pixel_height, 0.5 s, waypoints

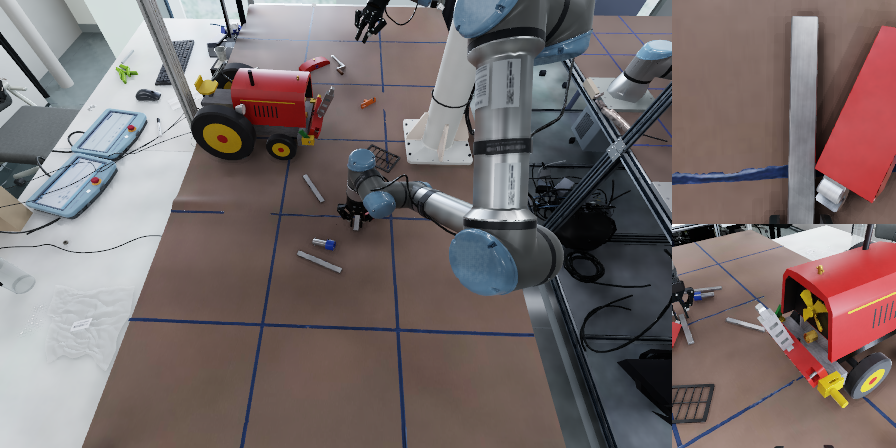R 95 701 1353, -45 67 -59, -80 0 60, 30. L 67 991 677, 0 100 0, 99 0 -12, 30. Camera 1009, 0 83 56, 100 0 0

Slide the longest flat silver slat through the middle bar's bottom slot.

R361038307500500500499 L356223015500499500470
